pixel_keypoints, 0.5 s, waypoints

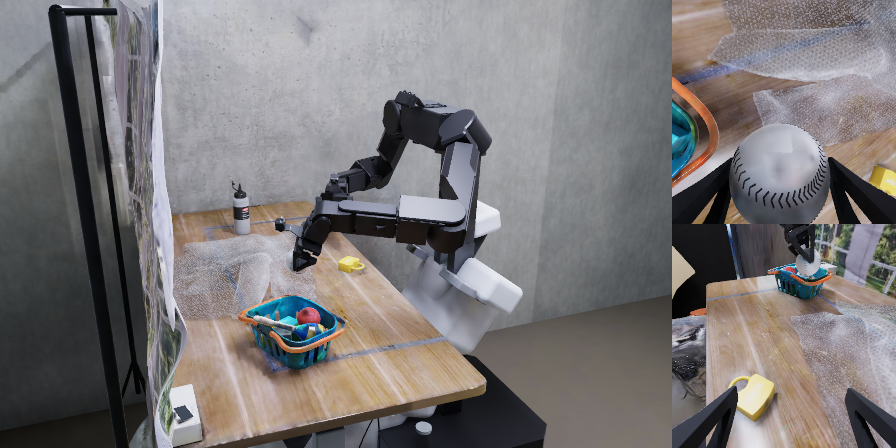R -10 -31 2019, -8 57 -82, -100 -2 9, 83. L -103 96 1640, -42 69 59, 8 -62 78, 71. Camera 824, 0 -94 -34

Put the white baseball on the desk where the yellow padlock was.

R504469486520494483486494480 L494500536478529529476549552
